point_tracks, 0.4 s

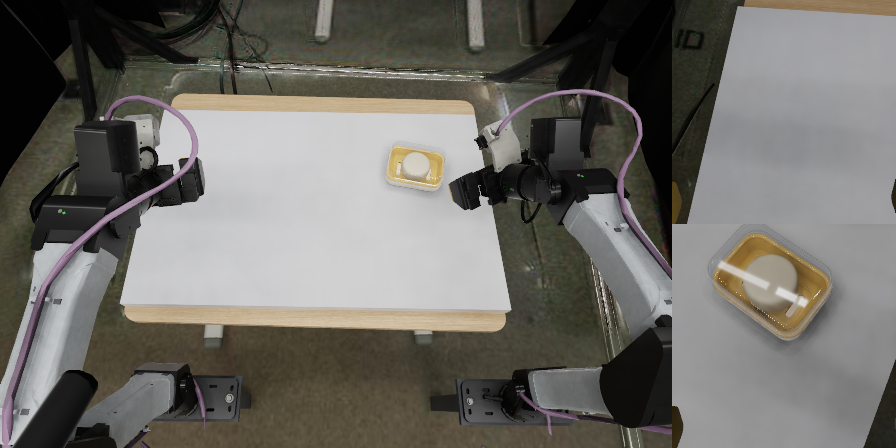R 270 -89 783, -31 -18 93, 89 -40 22, 94. L -289 -83 678, -11 -34 93, 99 -10 8, 94. Camera 854, 2 -40 -92
0: (525.6, 182.5, 0.671)
1: (453.8, 188.5, 0.770)
2: (503.2, 165.8, 0.795)
10: (133.9, 193.2, 0.565)
11: (195.0, 170.3, 0.682)
12: (123.3, 176.7, 0.673)

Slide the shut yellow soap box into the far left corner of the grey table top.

0: (513.4, 177.5, 0.690)
1: (442.3, 181.9, 0.784)
2: (488.2, 155.1, 0.810)
10: (136.9, 188.2, 0.565)
11: (191.6, 154.9, 0.676)
12: (119.3, 165.8, 0.665)
